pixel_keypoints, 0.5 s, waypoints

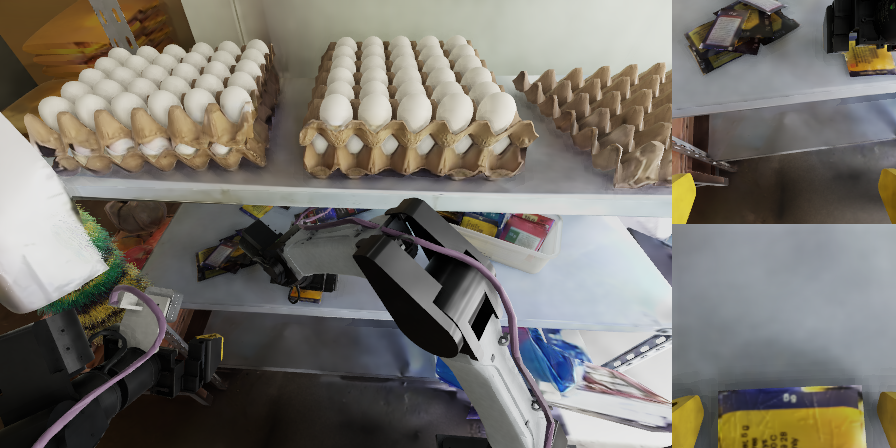R -62 114 698, 12 20 97, 99 8 -14, 90. L -236 174 471, 16 -10 98, 98 10 -15, 93. Camera 598, -4 -68 -73

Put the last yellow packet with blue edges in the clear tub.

R461573505454573502494580505 L281738500383677499315659501
